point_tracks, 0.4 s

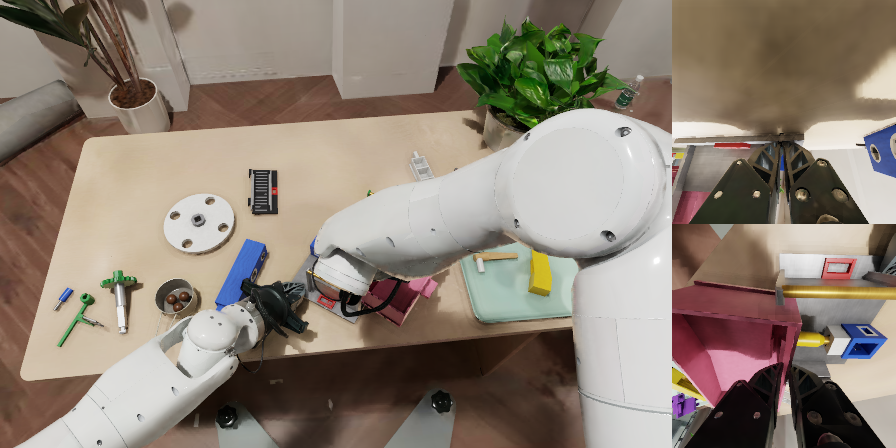R 78 64 815, 22 14 96, -88 -40 26, 4. L -69 123 868, 49 -26 84, -81 -50 31, 0. Camera 816, 0 -53 -85
0: (368.1, 253.5, 0.699)
1: (383.8, 261.1, 0.811)
2: (372.1, 255.6, 0.818)
10: (263.5, 311.6, 0.768)
11: (297.2, 283.2, 0.871)
12: (305.1, 288.7, 0.865)

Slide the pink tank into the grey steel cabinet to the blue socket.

0: (369.8, 253.9, 0.697)
1: (382.0, 261.0, 0.812)
2: (372.1, 256.9, 0.816)
10: (264.0, 313.0, 0.768)
11: (297.7, 285.1, 0.872)
12: (305.6, 290.6, 0.866)
